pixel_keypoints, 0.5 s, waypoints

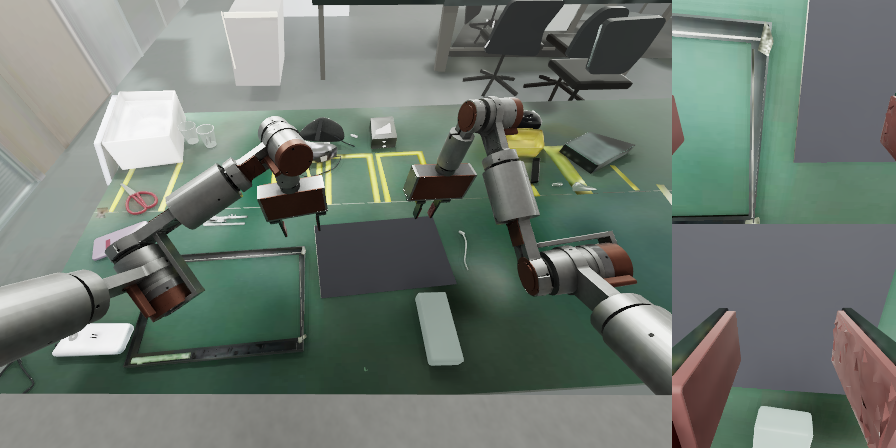R 244 -31 813, -9 62 78, 99 -6 16, 36. L -92 11 782, 8 61 79, 98 -18 4, 83. Base. Camera 777, 1 -62 -79

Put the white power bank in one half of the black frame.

R602436500578484501595483499 L458461500486501500446511500 B499524522
